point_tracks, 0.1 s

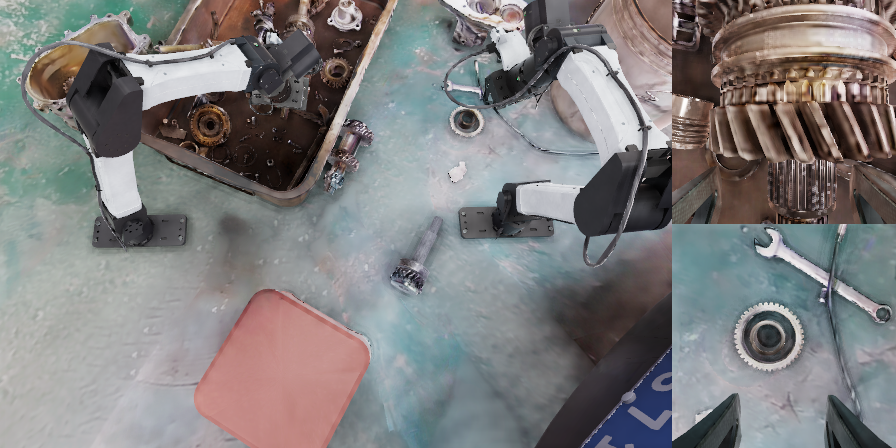R 332 -264 858, -10 -1 99, 93 -35 9, 47. L -119 -289 937, 0 -17 99, 99 11 2, 73. Camera 894, -1 -27 -96
0: (530.7, 75.1, 0.738)
1: (483.1, 100.6, 0.855)
2: (512.3, 90.2, 0.861)
10: (275.3, 86.6, 0.819)
11: (303.5, 97.6, 0.938)
12: (262.2, 92.6, 0.936)

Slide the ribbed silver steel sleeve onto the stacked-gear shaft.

0: (530.6, 75.1, 0.738)
1: (483.4, 100.5, 0.855)
2: (511.9, 90.3, 0.861)
10: (265.6, 76.4, 0.779)
11: (298.9, 86.9, 0.896)
12: (255.6, 82.0, 0.898)
